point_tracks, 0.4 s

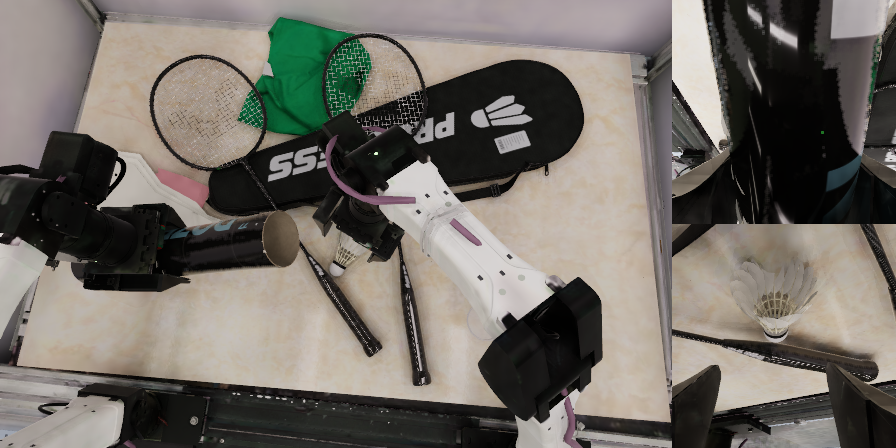R 25 26 701, -4 27 96, 85 51 -11, 78. L -226 47 618, 16 26 95, 2 -96 26, 62. Camera 776, -1 -26 -97
0: (357.5, 219.7, 0.586)
1: (325.7, 224.9, 0.707)
2: (377.1, 255.7, 0.696)
10: (127.0, 237.2, 0.504)
11: (182.0, 229.2, 0.629)
12: (175.6, 285.2, 0.608)

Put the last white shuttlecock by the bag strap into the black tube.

0: (351.9, 224.1, 0.595)
1: (323.5, 230.1, 0.717)
2: (374.1, 260.7, 0.703)
10: (127.0, 237.2, 0.504)
11: (180.4, 243.0, 0.624)
12: (177.3, 270.6, 0.613)
